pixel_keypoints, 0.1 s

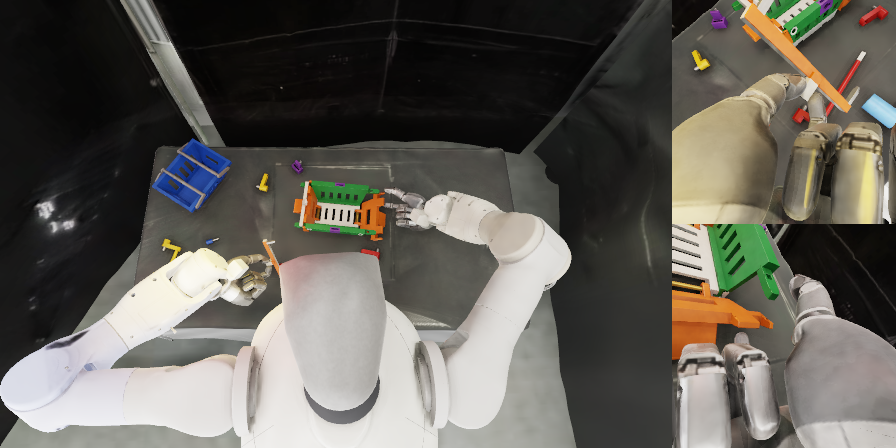R 155 -74 1215, -93 -28 22, -5 -52 -86, 68, tips -58 -55 201, -55 -137 201, -25 -77 96, -5 -80 91, 13 -87 82. L -181 106 1059, 72 -44 53, 19 87 46, 9, tips -40 86 191, -41 104 192, -25 77 98, -4 79 93, 14 85 83. Camera 1210, 0 -32 -95

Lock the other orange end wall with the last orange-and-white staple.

R588480502549477505550449499t500500500i500500500 L399575507440550497439542498i500500500
